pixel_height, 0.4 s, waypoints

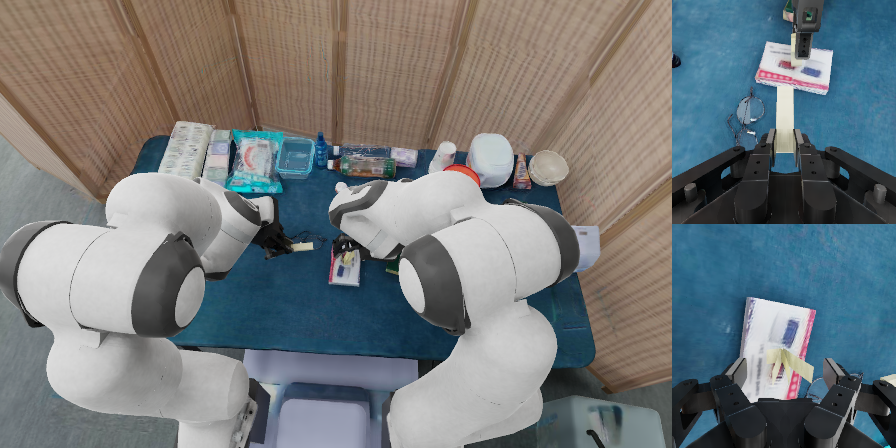R 47 1034 490, -39 92 -4, -91 -39 -10, 74. L -125 987 496, 53 85 5, 11 -1 -99, 16. Camera 1104, 1 87 50, 100 -1 0

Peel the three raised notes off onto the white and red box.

R350251098500500500500 L287245118500500500484
